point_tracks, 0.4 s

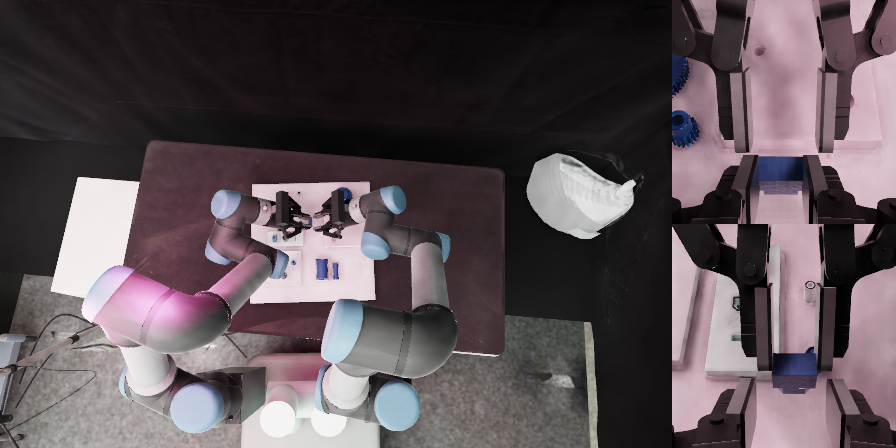R -51 -6 1411, -72 21 67, -3 -96 26, 31. L -93 -7 1408, 70 16 70, 3 97 -26, 19. Camera 1445, 1 -26 -97
0: (348.1, 213.4, 1.332)
1: (319.3, 230.3, 1.405)
2: (318.9, 214.1, 1.418)
10: (273.8, 214.8, 1.324)
11: (305.3, 228.0, 1.403)
12: (305.1, 215.7, 1.413)

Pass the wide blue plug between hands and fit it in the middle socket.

0: (353.7, 211.5, 1.314)
1: (324.3, 228.5, 1.388)
2: (323.8, 212.2, 1.401)
10: (251.9, 225.6, 1.329)
11: (284.5, 235.1, 1.410)
12: (284.5, 228.7, 1.416)
